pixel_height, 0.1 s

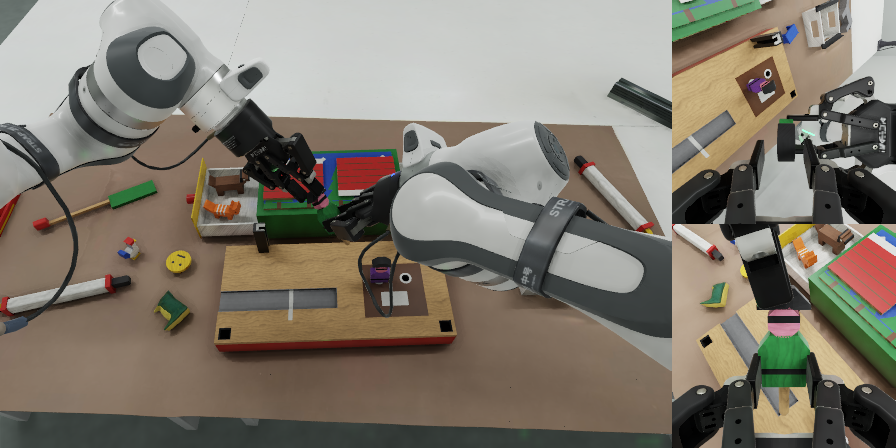R 3 565 406, -65 71 27, 54 19 82, 36. L -44 531 435, 65 71 -27, 66 -70 -27, 38. Camera 827, 0 82 57, 100 0 0

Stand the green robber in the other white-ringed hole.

R337218262500500500464 L315196287500500500499
